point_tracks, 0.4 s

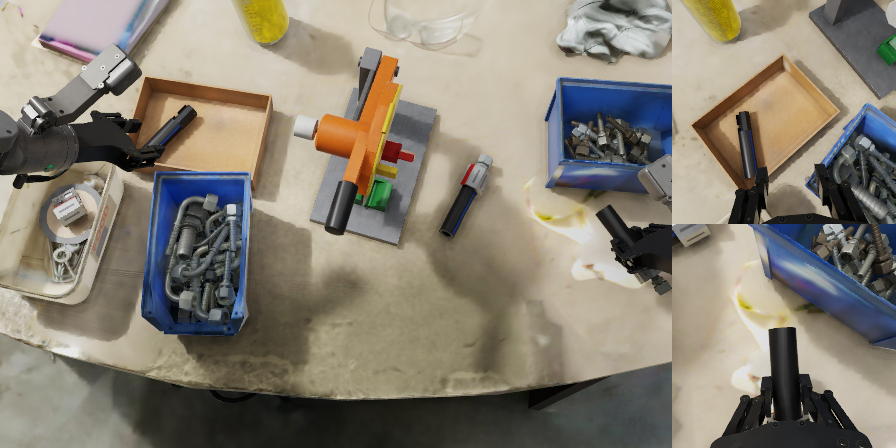R 399 21 1078, -25 -18 95, 85 -51 12, 25. L -251 -111 1027, 47 -14 87, 68 68 -26, 43. Camera 1100, 0 -34 -94
0: (686.2, 259.1, 0.964)
1: (614.2, 247.8, 1.075)
2: (640.6, 231.1, 1.081)
10: (74.2, 143.1, 0.922)
11: (159.1, 154.7, 1.019)
12: (129.1, 123.1, 1.035)

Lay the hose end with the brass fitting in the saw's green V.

0: (632.0, 307.5, 0.950)
1: (562.9, 265.8, 1.046)
2: (573.2, 254.5, 1.045)
10: (72.0, 214.3, 0.905)
11: (177.0, 214.8, 0.965)
12: (152.1, 188.1, 1.002)
